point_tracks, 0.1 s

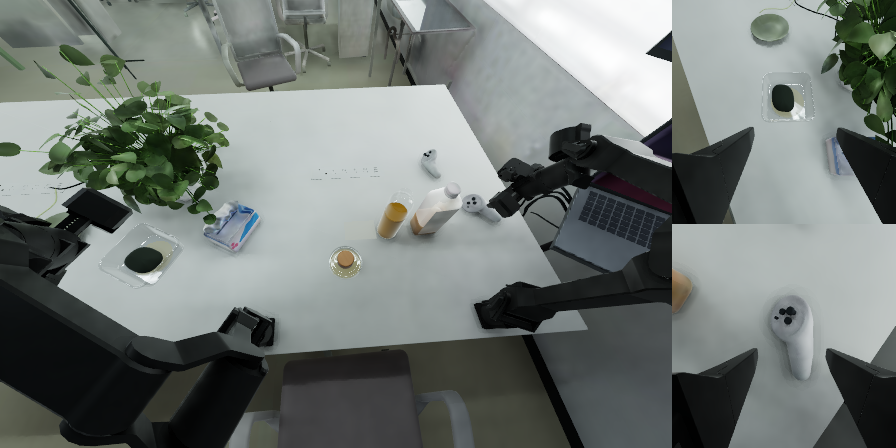R 499 -77 604, -8 22 97, 79 -58 19, 63. L -439 44 338, -55 11 83, 43 -82 39, 78. Camera 603, 0 -47 -88
0: (540.4, 182.7, 0.487)
1: (489.2, 206.7, 0.596)
2: (506.2, 191.8, 0.612)
10: (31.0, 249.1, 0.239)
11: (107.0, 226.0, 0.358)
12: (53.9, 275.2, 0.319)

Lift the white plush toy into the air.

0: (540.2, 187.6, 0.514)
1: (491.7, 212.9, 0.615)
2: (505.5, 198.9, 0.639)
10: (30.9, 249.1, 0.239)
11: (107.0, 226.0, 0.358)
12: (54.0, 275.1, 0.319)
